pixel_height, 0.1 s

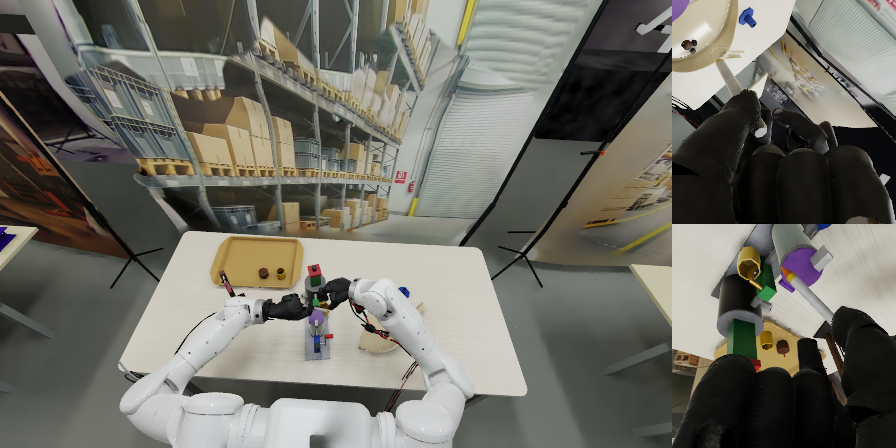R -1 969 478, -61 72 -35, 35 -15 -92, 24, tips 14 -119 202, 16 -154 195, -3 -123 128, 10 -123 116, 29 -121 107. L -65 993 471, 69 70 17, 70 -71 9, 5, tips 10 140 212, 2 148 197, -14 122 126, 0 125 114, 14 123 106. Camera 1255, 2 75 66, 100 -3 0

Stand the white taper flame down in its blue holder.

R327303285500500500502t501499500i500501500 L313308268511513506495t499500500i500500500
